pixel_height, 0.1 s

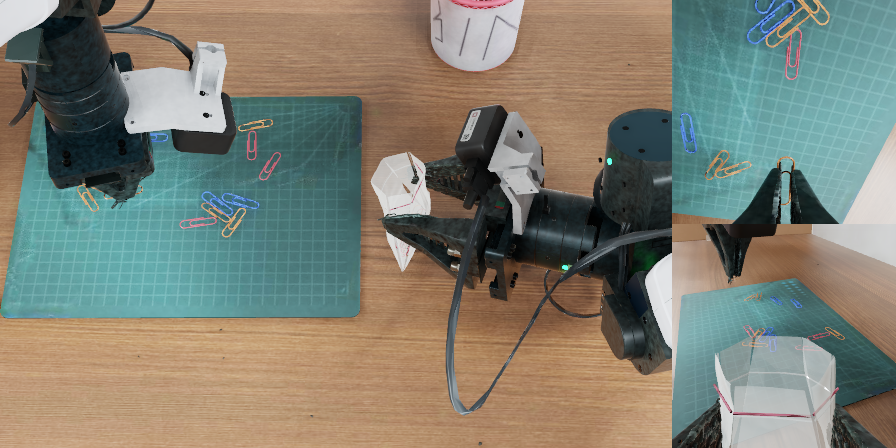R 37 645 390, -92 19 35, 36 2 93, 48. L -187 643 410, 3 100 -4, 22 -4 -98, 7. Camera 715, -3 87 50, 100 3 0

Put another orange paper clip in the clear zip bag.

R412202070500500500495 L178155103499472488496
